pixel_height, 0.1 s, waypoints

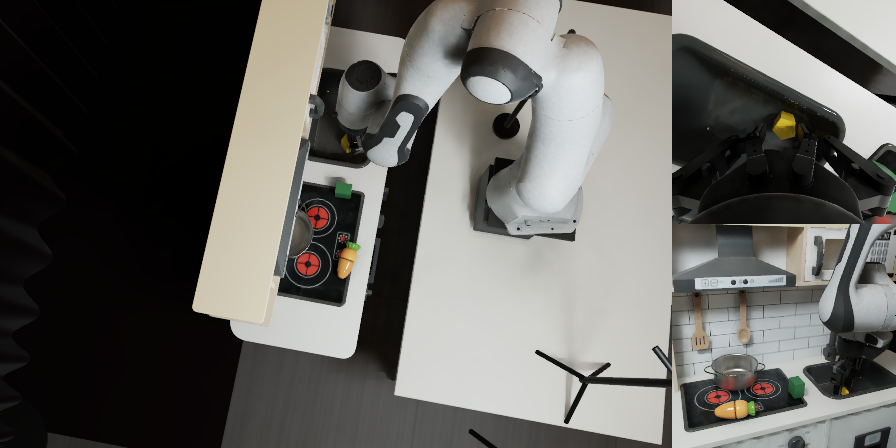R 36 1508 551, -6 100 -2, 29 0 -96, 51. Camera 1500, 0 98 22, 100 0 0

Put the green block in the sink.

R353139050501513504500
